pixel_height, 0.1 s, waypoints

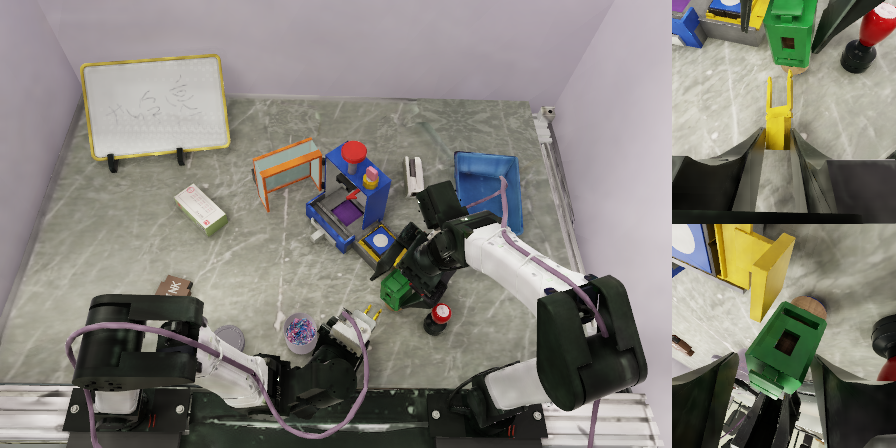R 139 870 391, -33 93 16, 76 36 -54, 71. L 69 890 304, 54 32 78, 82 1 -57, 24. Camera 938, 3 86 52, 100 -4 0

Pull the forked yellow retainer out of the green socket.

R394284067500499501500 L356335048500500500484
